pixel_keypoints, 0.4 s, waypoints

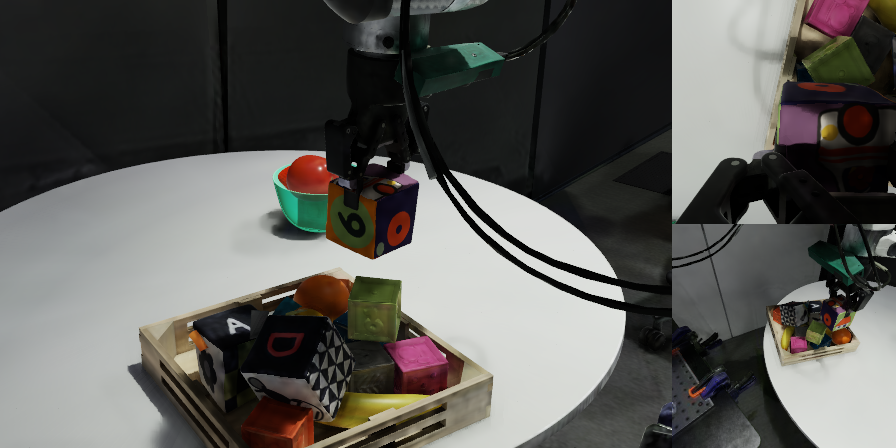R 43 -33 968, -4 91 42, -71 27 -65, 65. Camera 579, 0 -91 -41

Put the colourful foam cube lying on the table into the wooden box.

R409346446433501430395514467
